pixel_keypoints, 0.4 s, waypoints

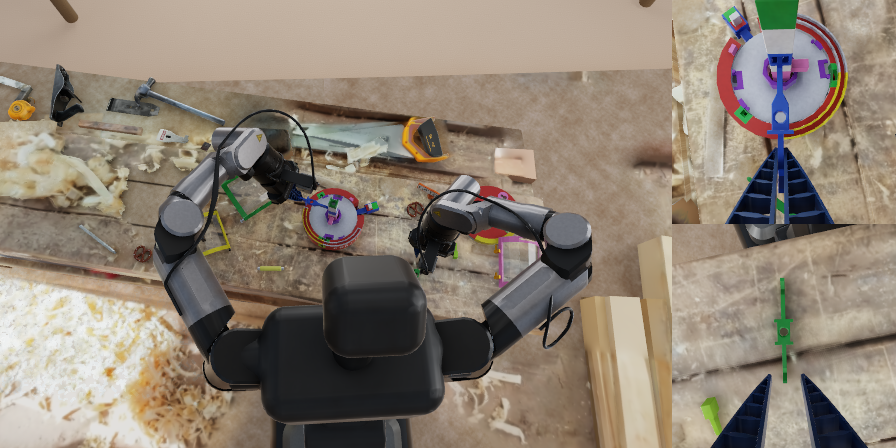R 248 89 1244, -9 53 85, -95 -31 9, 28. L -106 -75 1236, 45 41 79, -32 90 -29, 5. Camera 1271, 1 -30 -95

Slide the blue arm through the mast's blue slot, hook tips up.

R598515500593550500580544500 L455435489474470495476462493
